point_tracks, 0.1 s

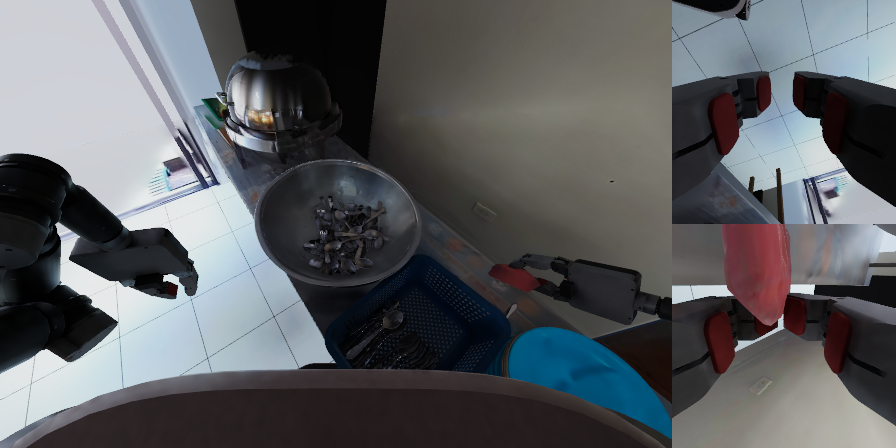R 590 142 770, -47 -15 87, -33 -88 -33, 7. L -413 180 618, -10 57 81, -97 11 -20, 31. Base. Head 0 50. Camera 701, 0 -63 -77
0: (557.8, 278.9, 0.666)
1: (511.4, 269.3, 0.774)
2: (510.8, 262.8, 0.766)
10: (159.7, 273.0, 0.520)
11: (172.7, 292.3, 0.613)
12: (193.4, 289.2, 0.623)
base: (0.000, 0.000, 0.000)
head: (0.000, 0.878)

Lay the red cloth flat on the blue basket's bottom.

0: (560.8, 276.3, 0.656)
1: (513.2, 266.9, 0.765)
2: (512.6, 260.4, 0.756)
10: (159.6, 273.1, 0.520)
11: (172.7, 292.4, 0.613)
12: (193.3, 289.3, 0.623)
